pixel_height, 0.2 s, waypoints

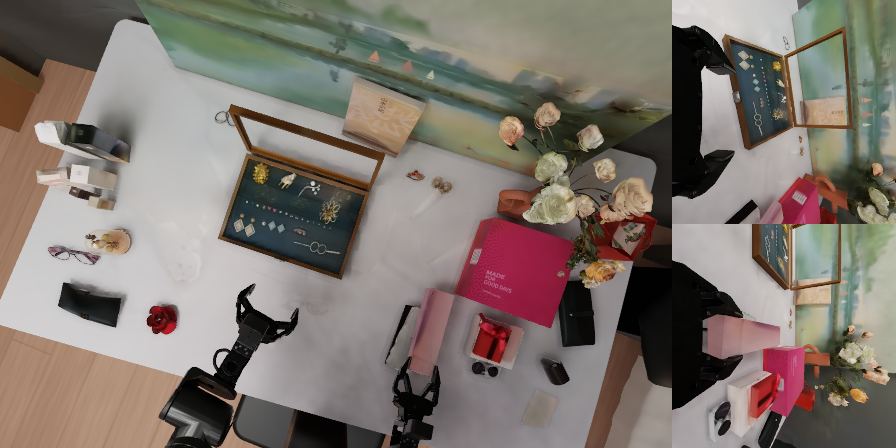R 211 1078 -281, 31 35 88, 94 0 -33, 60. L -140 1005 -98, 39 60 70, 87 3 -50, 107. Camera 1171, 0 100 7, 100 0 0

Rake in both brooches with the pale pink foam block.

R416356103495502503460
